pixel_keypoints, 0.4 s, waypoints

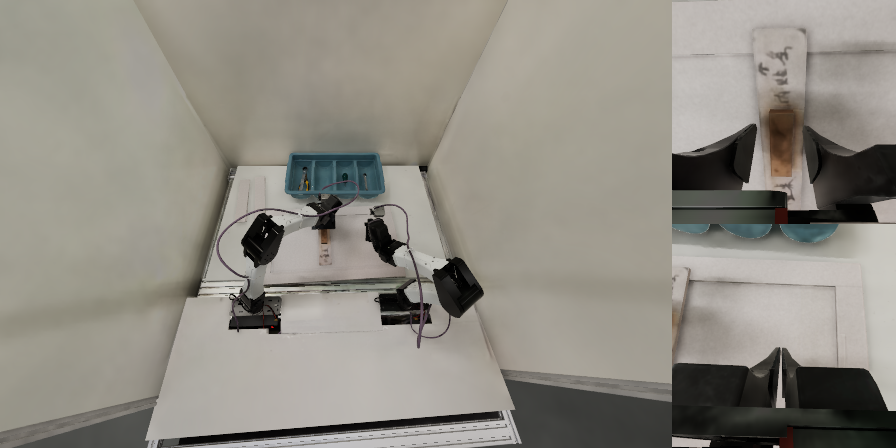R 156 22 1000, -8 -50 86, 100 -7 5, 3. L -61 9 1058, -6 -1 100, 100 -3 6, 56. Camera 968, 1 -51 -86

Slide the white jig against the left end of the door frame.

R540530500532507500535507500 L487505514494503512482504513
